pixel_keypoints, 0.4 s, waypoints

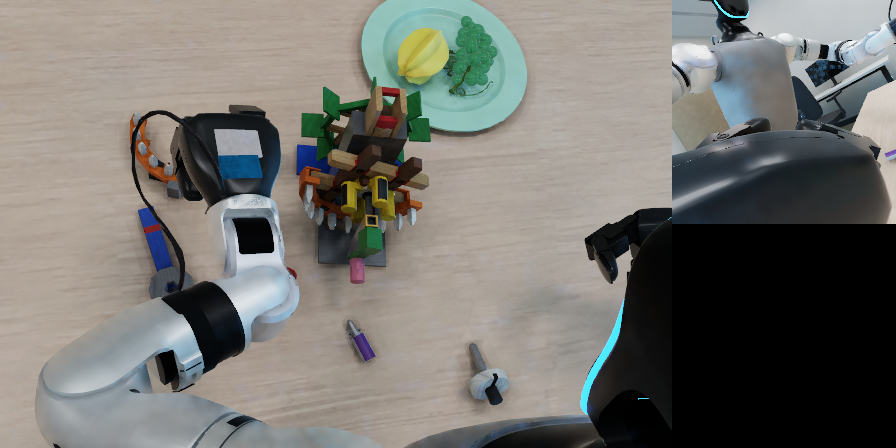R 284 58 644, -69 35 -64, -73 -34 59, 22, tips -33 71 132, -34 98 125, -59 42 53. L -109 -56 667, -19 10 98, 16 -98 13, 20, tips 24 70 118, 25 99 120, 54 44 49. Camera 728, 19 -41 -89

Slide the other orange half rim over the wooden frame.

R831521500811602498764573503t500501500i500500500 L319362554351386547360432547t500500500i500501500
